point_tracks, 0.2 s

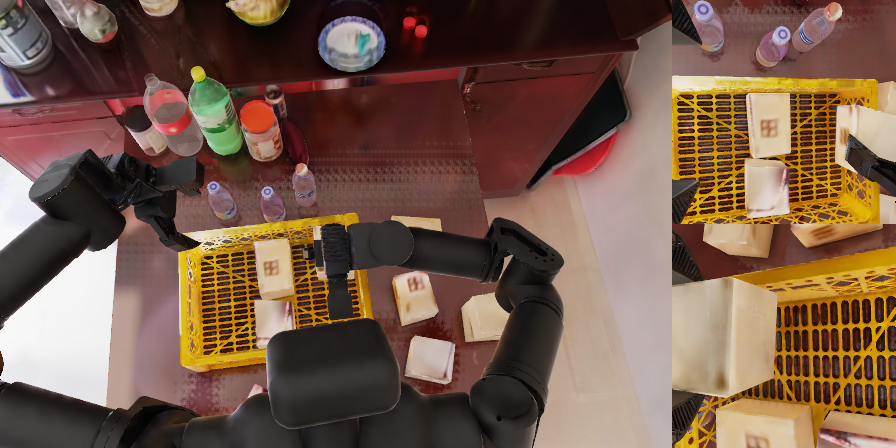R -6 60 1170, -2 3 100, -100 10 -2, 82. L -278 -4 1061, 35 31 88, 9 93 -37, 103. Camera 1313, -2 -37 -93
0: (334.3, 251.9, 1.050)
1: (356.1, 248.7, 1.171)
2: (310.7, 253.1, 1.169)
10: (161.6, 201.3, 0.955)
11: (199.5, 250.6, 1.039)
12: (200.1, 194.8, 1.084)

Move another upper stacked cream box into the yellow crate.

0: (325.7, 248.9, 1.050)
1: (346.7, 245.5, 1.172)
2: (304.3, 250.0, 1.169)
10: (161.5, 201.3, 0.955)
11: (199.4, 250.5, 1.039)
12: (200.0, 194.8, 1.084)
